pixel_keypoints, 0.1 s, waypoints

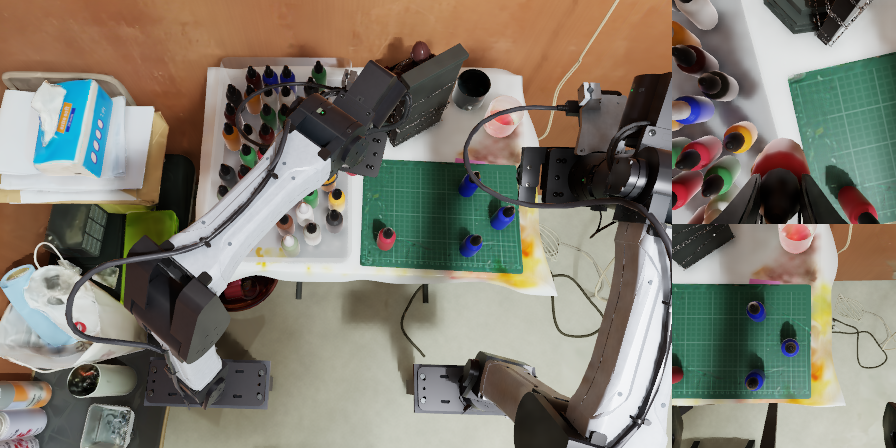R 293 -65 643, 2 -16 99, 100 3 -2, 98. L 26 -115 785, 11 -8 99, 96 25 -9, 20. Camera 897, 0 -31 -95

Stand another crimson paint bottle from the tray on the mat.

L525413514534419514523414511
